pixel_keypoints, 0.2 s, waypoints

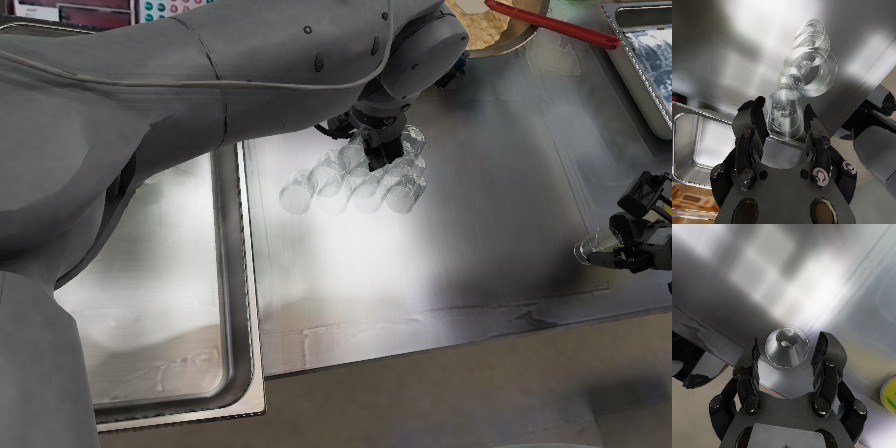R 431 31 861, -58 -2 81, 67 -59 46, 76. L 37 -97 672, -5 26 96, 57 80 -19, 47. Camera 704, 26 -39 -88

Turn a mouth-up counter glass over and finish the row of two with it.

R840537508748556510771508504 L541318504542414505515359503
